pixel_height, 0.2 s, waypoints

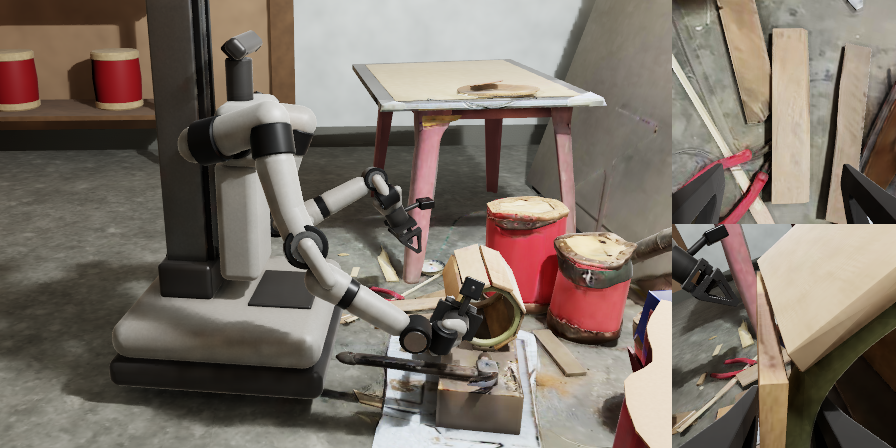R 277 742 1507, 18 -1 98, 92 35 -17, 26. L 218 759 1905, 48 86 15, 29 0 -96, 61. Base. Camera 957, 0 34 94, 100 0 0

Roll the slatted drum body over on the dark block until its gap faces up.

R457303215500500500474 L414245198500500500501 B500500500
